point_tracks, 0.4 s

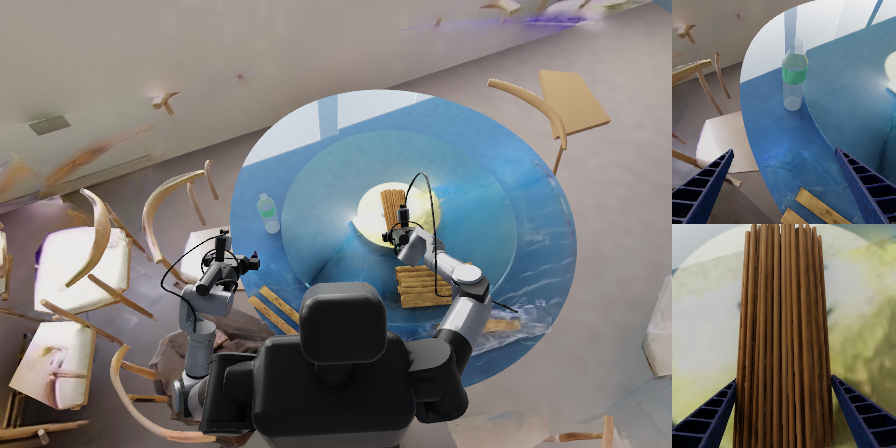R 247 31 1521, -4 -21 98, 100 -8 3, 89. L -311 86 1248, 8 -43 90, 100 6 -6, 103. Camera 1348, -1 -50 -86
0: (406.0, 239.4, 1.404)
1: (385.4, 233.1, 1.520)
2: (413.1, 230.7, 1.523)
10: (226.8, 271.1, 1.140)
11: (258.1, 252.1, 1.244)
12: (220.3, 249.5, 1.251)

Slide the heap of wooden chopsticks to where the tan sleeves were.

0: (401.6, 240.2, 1.401)
1: (380.4, 235.4, 1.515)
2: (406.5, 231.1, 1.522)
10: (226.8, 271.0, 1.140)
11: (258.1, 252.1, 1.244)
12: (220.3, 249.5, 1.251)
